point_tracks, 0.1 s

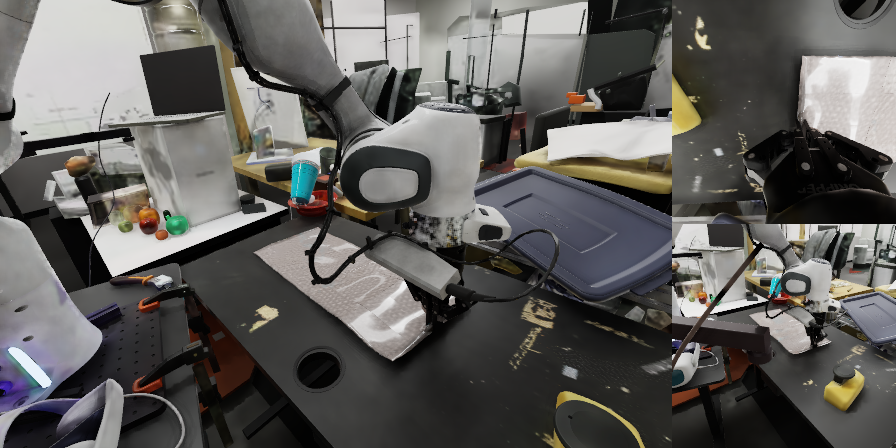R 168 165 532, 9 90 44, -61 -30 74, 9. Camera 421, -9 -90 -42
0: (438.1, 261.1, 0.479)
1: (441.5, 325.0, 0.521)
2: (427.3, 316.1, 0.543)

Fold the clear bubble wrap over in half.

0: (426.0, 200.1, 0.453)
1: (428.4, 271.8, 0.497)
2: (418.3, 266.8, 0.512)
